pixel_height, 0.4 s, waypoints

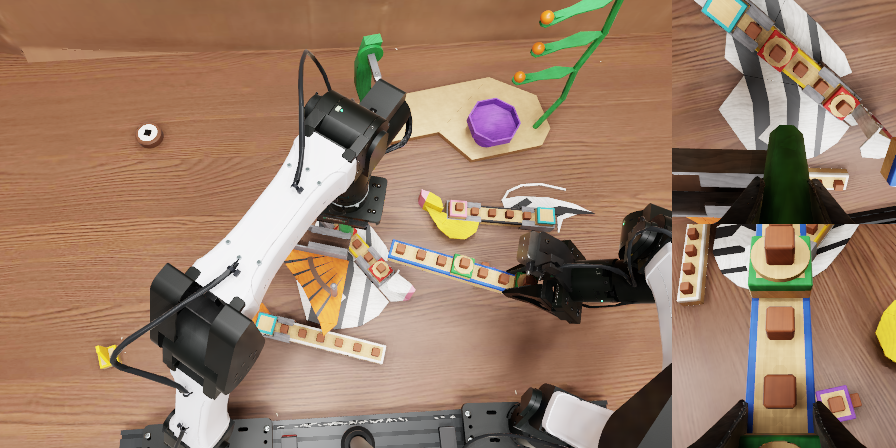R 266 740 175, -69 71 14, 30 10 95, 31. L 13 696 263, 1 100 -3, 98 -2 -20, 22. Camera 888, 0 94 34, 100 0 0

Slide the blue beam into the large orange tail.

R500275156510490498469 L346219192500500500478
